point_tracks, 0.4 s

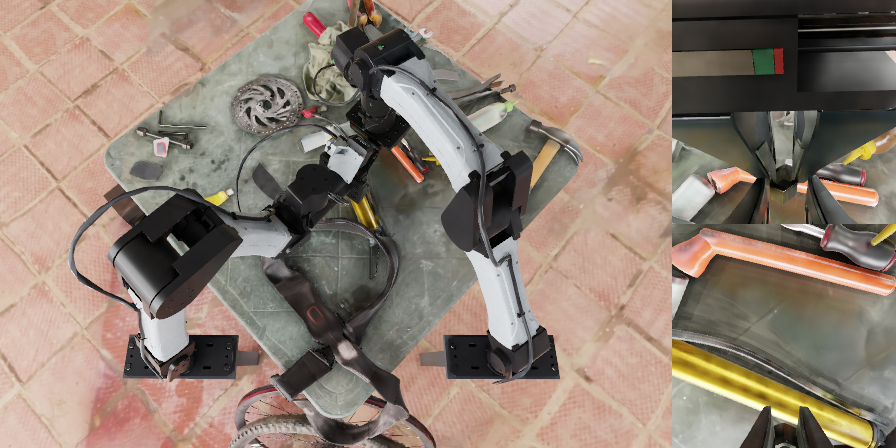R 81 -160 793, 8 26 96, 75 62 -23, 13. L 63 -139 785, 65 -66 39, 76 62 -21, 21. Camera 828, 0 -32 -95
0: (378.8, 109.0, 0.677)
1: (371.0, 137.0, 0.797)
2: (384.3, 146.9, 0.789)
10: (328.2, 190.9, 0.739)
11: (377.0, 158.2, 0.781)
12: (360.7, 145.9, 0.790)

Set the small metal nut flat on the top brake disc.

0: (379.1, 108.7, 0.677)
1: (372.9, 139.4, 0.795)
2: (380.8, 145.3, 0.790)
10: (329.8, 190.6, 0.749)
11: (378.2, 159.1, 0.792)
12: (362.0, 146.7, 0.800)
